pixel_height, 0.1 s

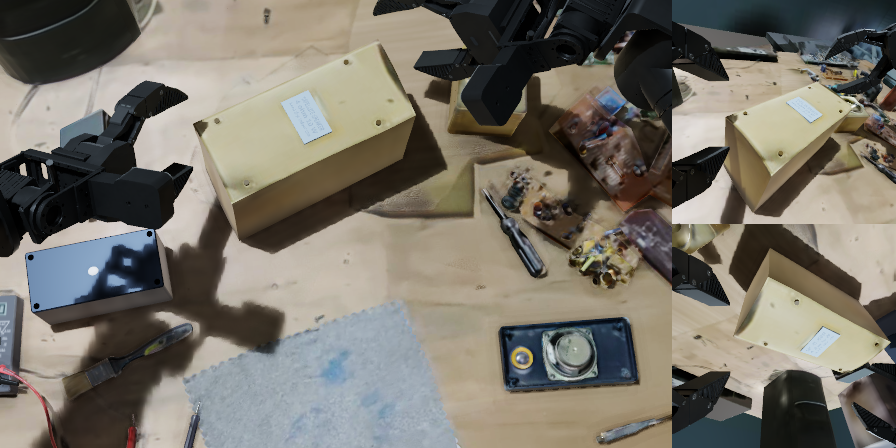R 76 872 495, -63 71 30, -59 -70 41, 85. L -180 872 369, 42 65 64, -2 71 -71, 84. Camera 1054, 0 96 28, 100 0 0

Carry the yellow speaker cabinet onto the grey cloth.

R390052151499500500499 L194140149499500500501
